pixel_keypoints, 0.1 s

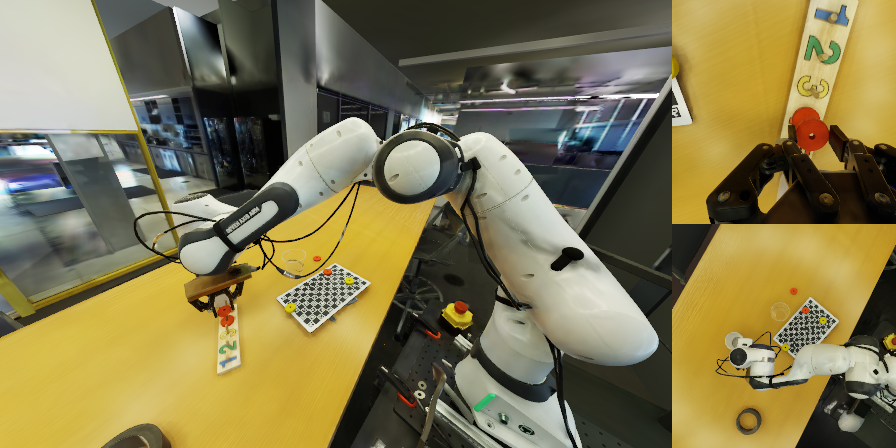R -333 253 585, -3 91 42, -79 24 -57, 37. Camera 556, 3 -90 -43

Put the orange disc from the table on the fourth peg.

R382575490395620475388625510
